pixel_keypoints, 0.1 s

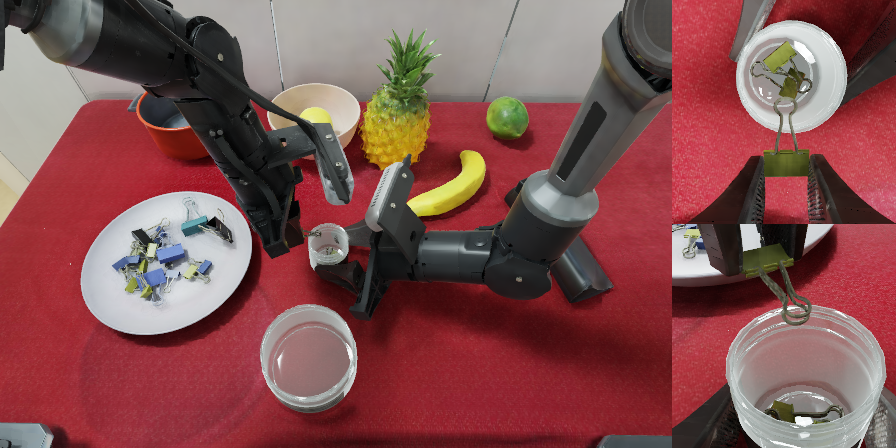R -4 39 507, -84 1 55, 35 -75 56, 51. L -53 9 464, 28 60 75, 22 72 -66, 18. Camera 458, -1 -59 -81

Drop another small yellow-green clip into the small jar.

R583549500488575503505515498 L426404500474523504470495495
